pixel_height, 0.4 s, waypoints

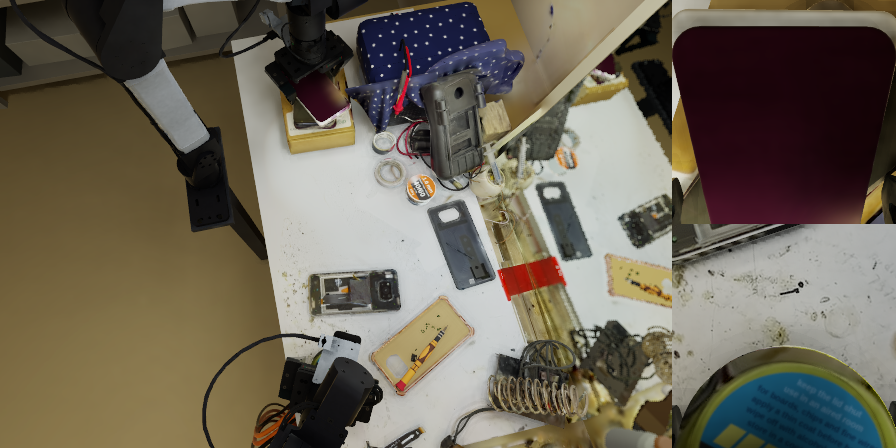R -7 719 -48, 9 91 40, 97 1 -24, 98. L -47 655 466, -2 100 -1, 79 2 61, 98. Camera 743, 0 96 28, 100 0 0

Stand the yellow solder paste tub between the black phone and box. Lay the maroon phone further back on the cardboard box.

R333371024499502500500 L311084088500500500500
